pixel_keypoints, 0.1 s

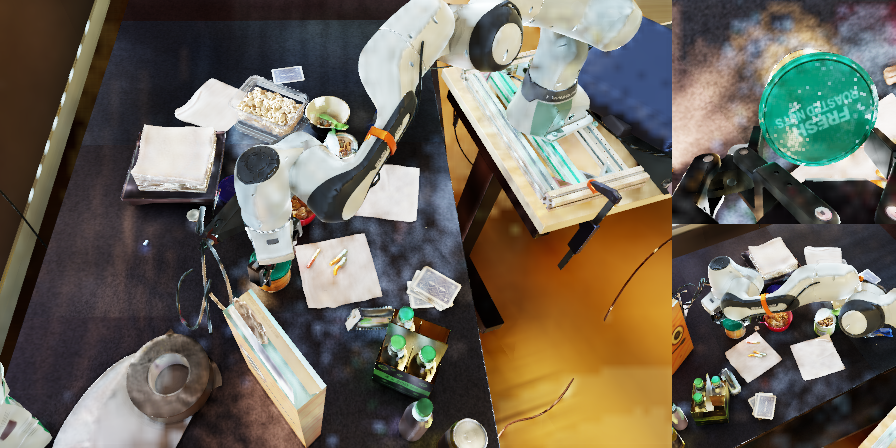R -121 91 1077, -2 55 84, 53 -71 47, 83. Camera 1016, 1 -54 -84

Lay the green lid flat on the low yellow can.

R438519500428593499458535501
